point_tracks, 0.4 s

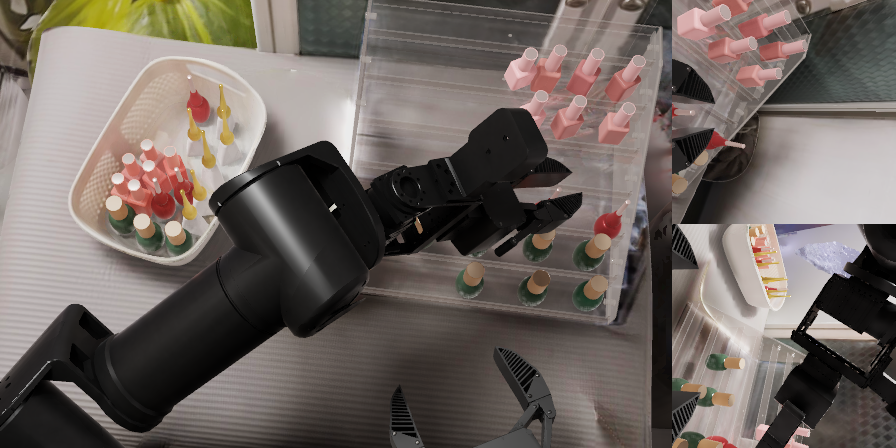R 98 126 888, -36 -78 52, 93 -35 13, 94. L 219 -33 932, 79 -10 61, 36 88 -32, 21. Camera 1026, 0 -33 -94
0: (498.7, 476.1, 0.826)
1: (384.6, 381.1, 0.881)
2: (496.7, 336.6, 0.896)
10: (474.6, 201.3, 0.859)
11: (569.2, 208.6, 0.925)
12: (551.0, 172.3, 0.938)

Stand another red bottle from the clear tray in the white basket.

0: (498.4, 476.2, 0.826)
1: (384.4, 381.1, 0.881)
2: (496.5, 336.6, 0.895)
10: (475.9, 199.1, 0.864)
11: (564.3, 197.3, 0.935)
12: (555.5, 179.7, 0.941)
